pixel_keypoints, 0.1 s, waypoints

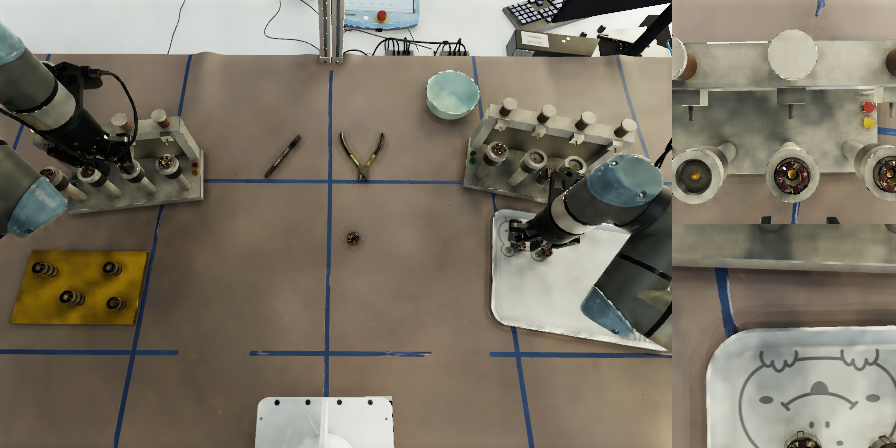R 414 44 808, -1 35 94, 98 18 -6, 39. L -427 -108 713, 0 36 93, 99 -10 4, 39. Camera 802, 0 -35 -93

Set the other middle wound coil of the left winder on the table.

R717501500671525500702534499 L239363500297415500263419500
